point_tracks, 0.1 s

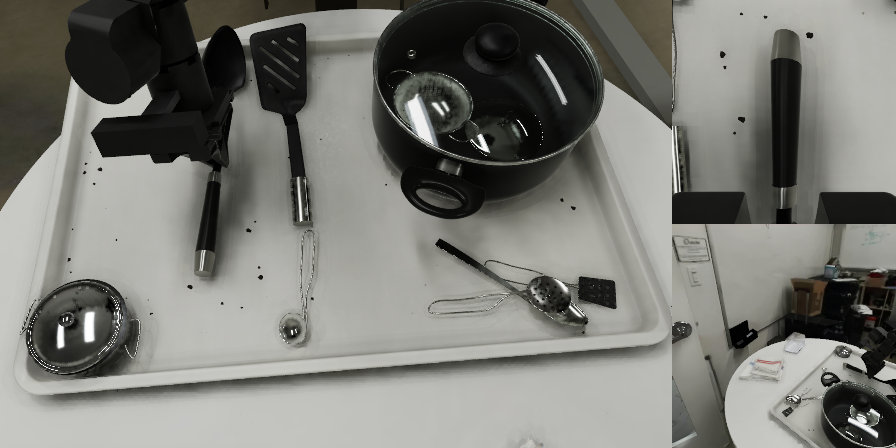R -138 -79 613, 12 76 64, -99 5 13, 9. Camera 539, -1 -45 -89
0: (189.3, 60.4, 0.536)
1: (231.6, 156.5, 0.611)
2: (207.9, 158.1, 0.615)

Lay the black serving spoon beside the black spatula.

0: (190.2, 61.0, 0.540)
1: (229.1, 156.0, 0.617)
2: (213.1, 157.1, 0.619)
